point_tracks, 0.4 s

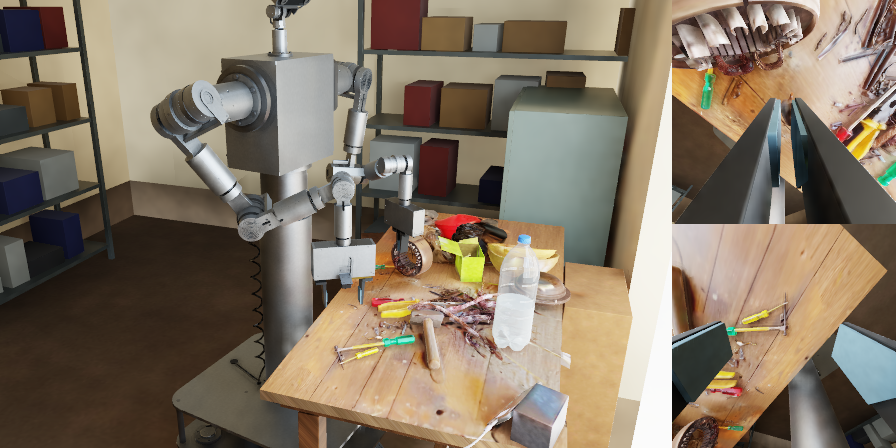R 17 187 1514, 0 94 34, -98 6 -17, 82. L 215 76 1971, -1 94 34, 52 30 -80, 7. Base. Camera 879, 0 -94 -34
0: (343.0, 254.4, 1.474)
1: (362.8, 297.1, 1.523)
2: (322.7, 300.5, 1.506)
10: (404.0, 212.5, 1.930)
11: (404.7, 248.7, 1.960)
12: (399.7, 246.0, 1.982)
base: (0.000, 0.000, 0.000)

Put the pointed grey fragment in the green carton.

0: (343.0, 254.4, 1.474)
1: (362.7, 297.2, 1.523)
2: (322.6, 300.5, 1.506)
10: (433.0, 202.9, 1.936)
11: (431.7, 239.3, 1.965)
12: (430.0, 236.8, 1.987)
base: (0.000, 0.000, -0.001)
